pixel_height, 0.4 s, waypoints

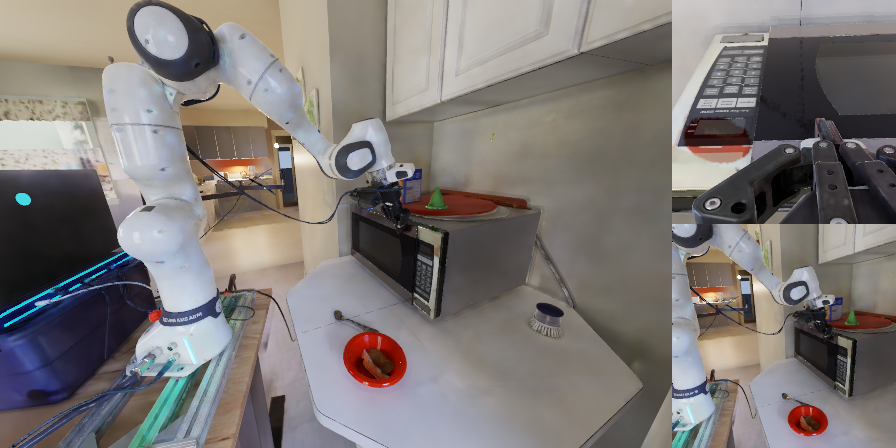R 201 217 660, 34 93 13, -38 1 93, 2. Camera 493, -1 28 96, 100 4 0

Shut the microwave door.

R383221315502499499560
